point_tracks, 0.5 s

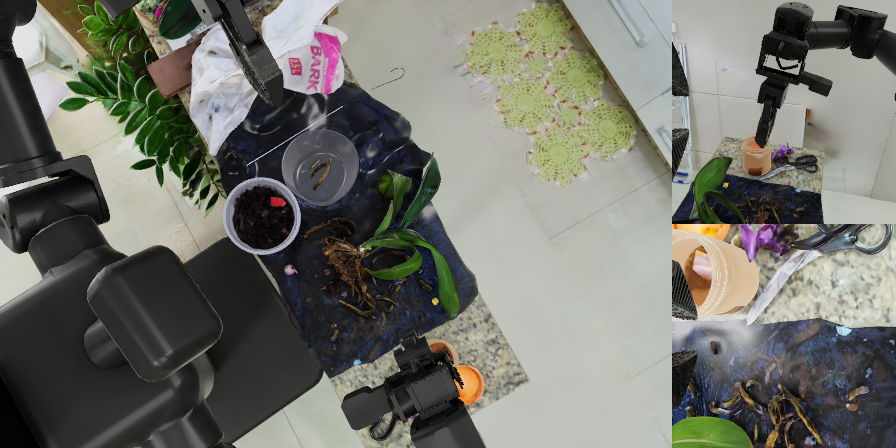R 141 217 1042, 8 -3 100, -45 -89 1, 24. L -79 -165 773, 45 81 39, -35 -24 91, 24. Camera 1198, 0 -15 -99
0: (420.2, 365.0, 0.922)
1: (421.3, 357.7, 1.042)
2: (410.1, 335.7, 1.042)
10: (228.1, 11.4, 0.727)
11: (271.4, 97.3, 0.793)
12: (280.0, 98.8, 0.753)

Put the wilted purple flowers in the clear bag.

0: (416.9, 431.2, 0.909)
1: (423.4, 424.6, 1.024)
2: (412.8, 400.8, 1.030)
10: (228.1, 11.4, 0.727)
11: (271.3, 97.2, 0.793)
12: (280.0, 98.8, 0.753)
